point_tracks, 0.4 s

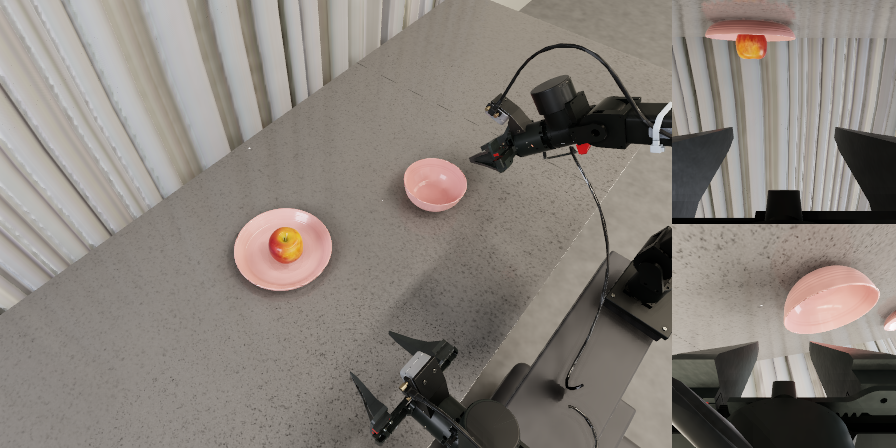R 293 -142 953, -64 13 76, -62 51 -60, 52. L 59 197 694, -72 -54 45, -70 59 -41, 84. Camera 792, 0 -59 -81
0: (538.3, 138.1, 0.862)
1: (488.6, 146.5, 0.975)
2: (473.3, 161.5, 0.932)
10: (442.8, 416.6, 0.640)
11: (352.0, 383.6, 0.672)
12: (398.8, 333.9, 0.715)

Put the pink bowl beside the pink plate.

0: (526.3, 132.7, 0.875)
1: (480.4, 149.6, 0.988)
2: (465.8, 163.0, 0.944)
